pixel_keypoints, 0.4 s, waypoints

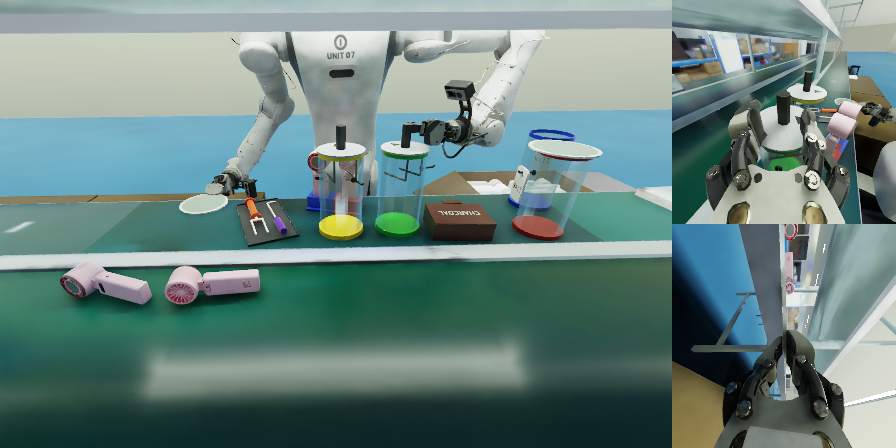R -427 -101 1068, -7 49 -87, -1 -87 -49, 4. L 203 -232 755, -86 12 -49, -49 -42 76, 50. Camera 441, -1 -87 -50

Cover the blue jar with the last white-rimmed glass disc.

R390434495378456492378450497 L615360497570354502593361492
